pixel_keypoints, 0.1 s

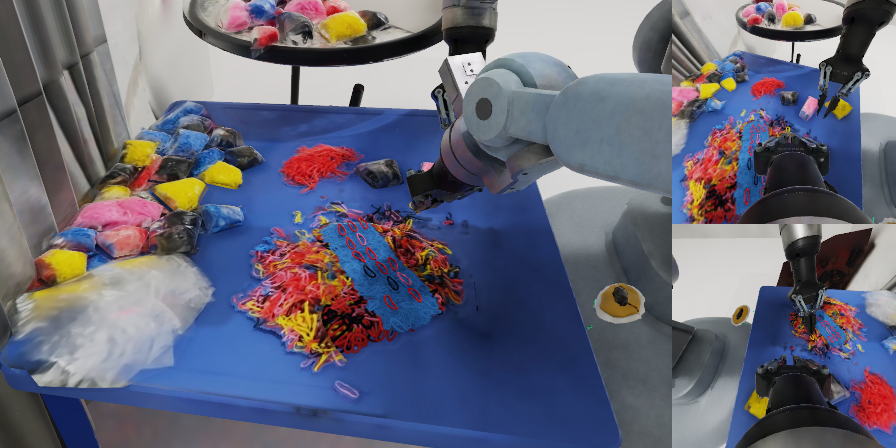R 174 -75 871, -5 100 8, -100 -5 4, 15. L 108 -22 822, -19 27 94, 95 -19 24, 6. Camera 558, 1 -77 -64

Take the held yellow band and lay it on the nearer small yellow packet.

R629290500638421500609419500 L634407514618454512604455518
